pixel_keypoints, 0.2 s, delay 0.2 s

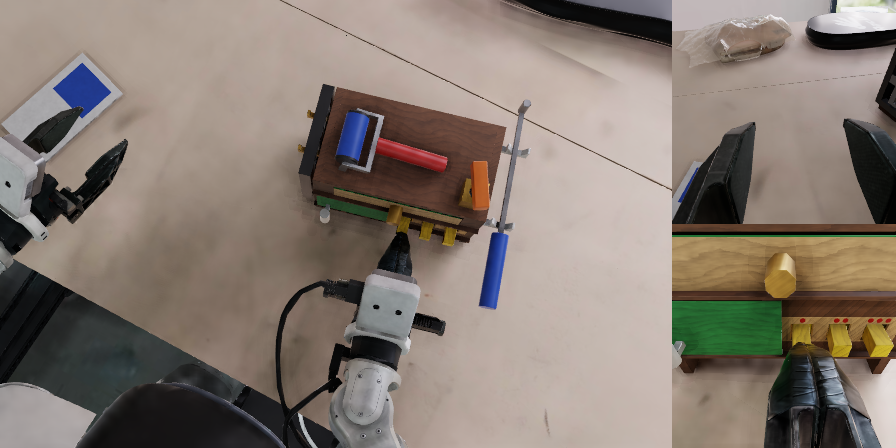R 64 22 788, 24 -87 42, 97 24 -6, 0. L -223 -83 722, 58 -74 36, 81 58 -12, 50. Camera 832, 0 -19 -98

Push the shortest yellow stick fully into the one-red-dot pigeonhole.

R538696501554526501573533501 L167508500292400499230333500
